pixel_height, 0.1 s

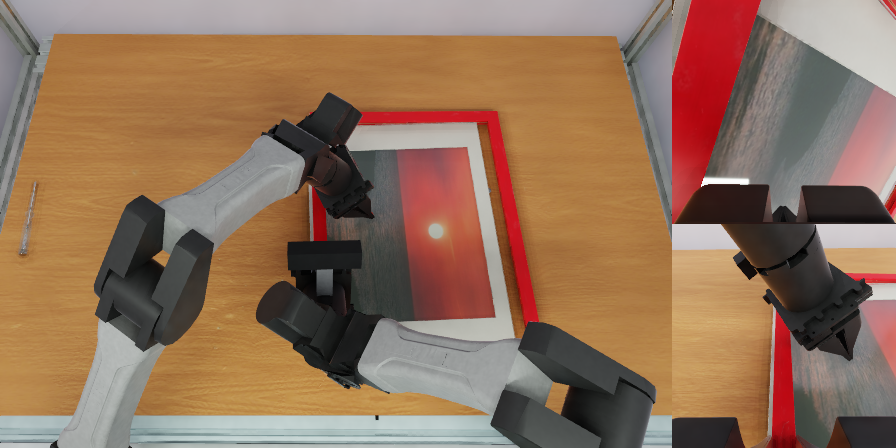R -10 801 267, -5 49 87, 100 3 4, 18. L 67 818 376, 43 89 18, 80 -46 39, 0. Camera 843, 1 92 40, 100 -2 0

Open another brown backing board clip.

R325272043502501500482 L368216023500500502500
